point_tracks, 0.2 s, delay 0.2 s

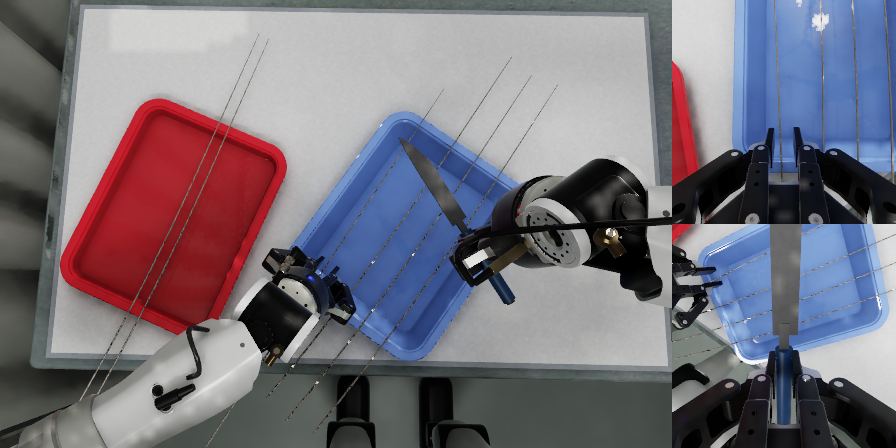R 155 20 601, -17 15 97, 82 -52 22, 16. L -15 64 757, 25 -19 95, 81 58 -9, 22. Camera 837, -1 -15 -99
0: (530.8, 227.1, 0.484)
1: (462.3, 250.6, 0.597)
2: (486.5, 233.7, 0.605)
10: (298.5, 296.5, 0.643)
11: (337.4, 277.9, 0.755)
12: (313.4, 260.4, 0.759)

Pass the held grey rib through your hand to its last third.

0: (530.9, 227.6, 0.485)
1: (467.8, 247.2, 0.599)
2: (481.4, 237.8, 0.604)
10: (330.8, 251.7, 0.645)
11: (357.2, 250.7, 0.761)
12: (332.6, 232.9, 0.765)
